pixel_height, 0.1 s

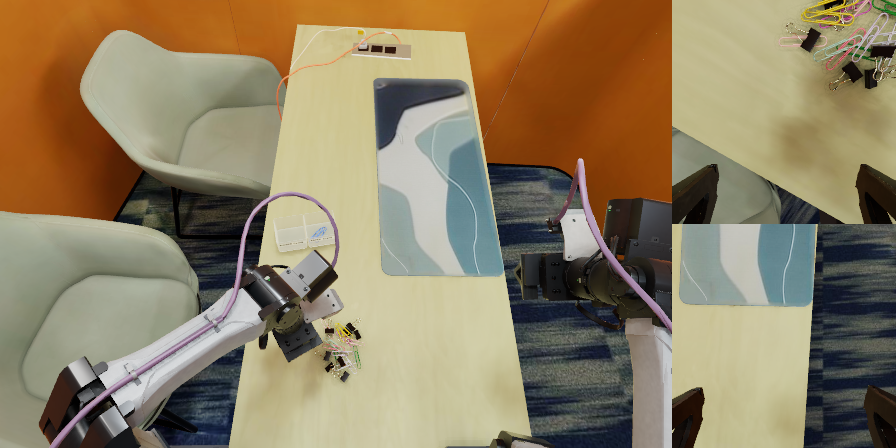R 352 604 257, 0 89 46, 100 -1 2, 90. L -75 769 214, 3 99 11, 49 8 -87, 75. Camera 899, 1 87 50, 100 -1 0

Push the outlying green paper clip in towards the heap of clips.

R549272295500500500500 L254314166511457488506
